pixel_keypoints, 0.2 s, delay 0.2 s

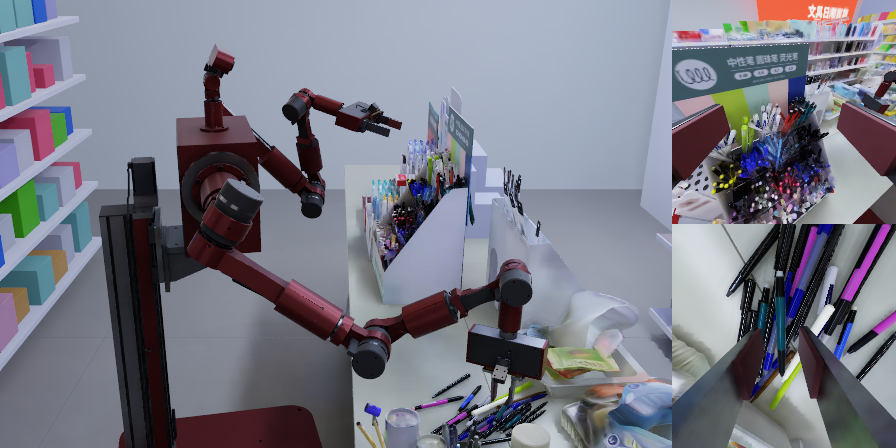R 358 370 1590, -1 94 34, -89 -16 43, 30. L 162 -280 2160, 89 36 -29, -41 31 -86, 92. Base. Camera 958, 0 -94 -34

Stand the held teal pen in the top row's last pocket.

R670683502674762502656753499 L519338500548364500561352500 B500500500
